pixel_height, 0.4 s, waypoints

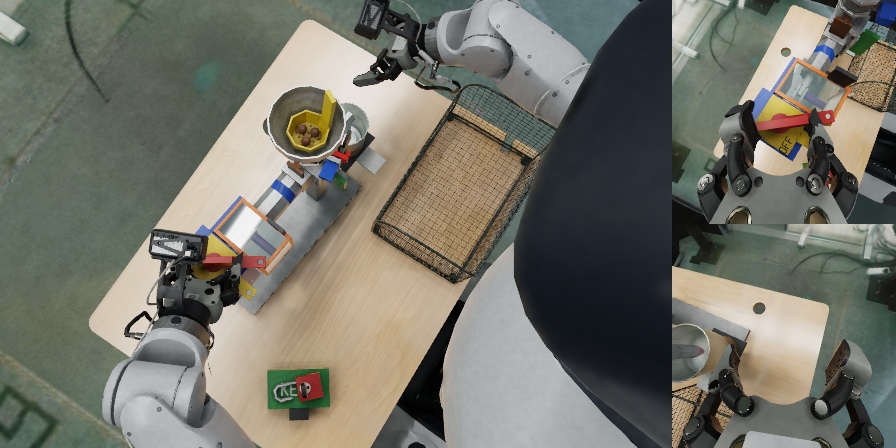R 48 899 498, -76 61 22, 29 2 96, 121. L -183 820 118, 10 64 76, 99 0 -12, 66. Camera 1107, 0 98 20, 100 0 0

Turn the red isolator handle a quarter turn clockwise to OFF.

L218257286500535500459
